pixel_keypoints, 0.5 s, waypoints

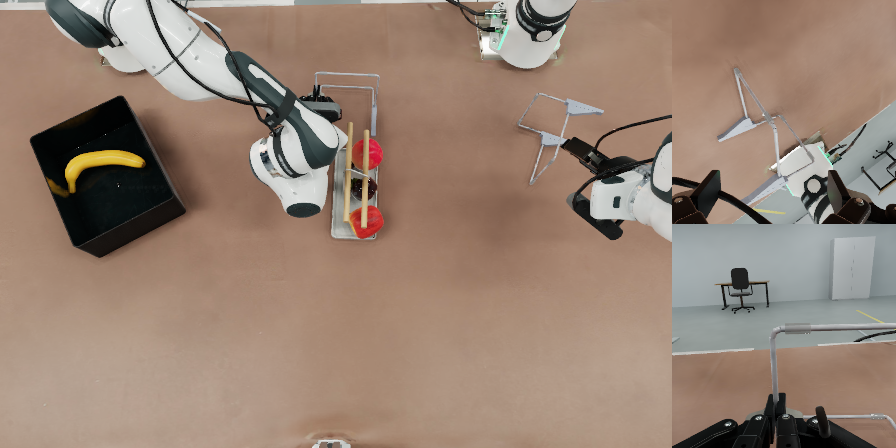R -46 -319 1117, 6 -84 54, 100 5 -3, 5. L 492 -139 939, -11 -44 89, -80 -49 -34, 90. Camera 1044, -1 -34 -94

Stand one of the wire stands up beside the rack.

R477362505478308505485308505 L775426513727383519749410504
